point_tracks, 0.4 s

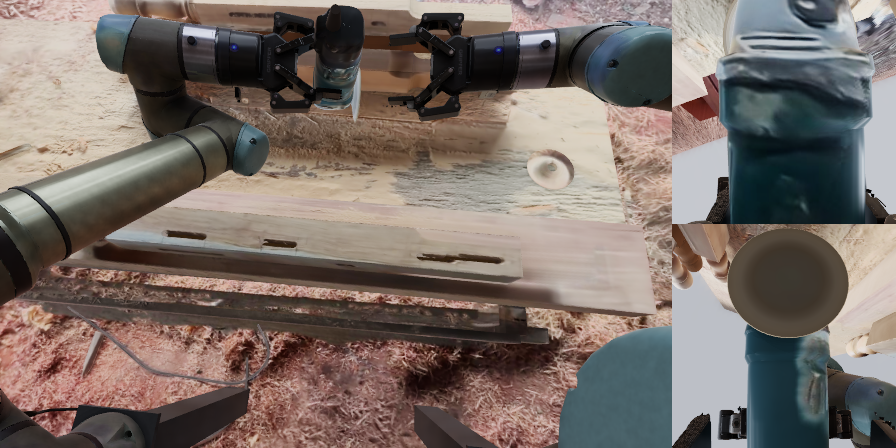R 81 -233 545, -96 -3 26, -3 100 1, 88. L 2 -234 545, 99 4 16, 4 -100 -1, 67. Camera 750, -4 -33 -94
0: (473.2, 64.5, 0.513)
1: (390.4, 36.0, 0.545)
2: (388.2, 106.7, 0.545)
10: (256.8, 61.7, 0.526)
11: (338.4, 41.7, 0.544)
12: (336.1, 99.0, 0.545)

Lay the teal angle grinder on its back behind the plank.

0: (464.0, 65.7, 0.518)
1: (382.5, 37.4, 0.549)
2: (380.3, 107.4, 0.550)
10: (256.8, 61.4, 0.525)
11: (338.0, 54.7, 0.544)
12: (336.7, 85.3, 0.544)
